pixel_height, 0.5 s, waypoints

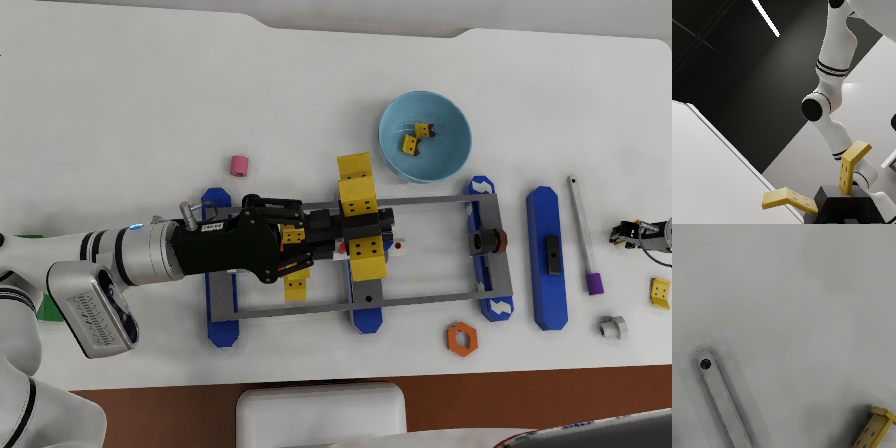R 636 866 203, 5 99 14, 96 -1 -28, 23. L 73 535 122, 95 -28 11, 29 71 -64, 22. Camera 892, 16 96 23, 99 -17 0

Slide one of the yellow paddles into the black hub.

R624241024500500500501 L318232357500500500478
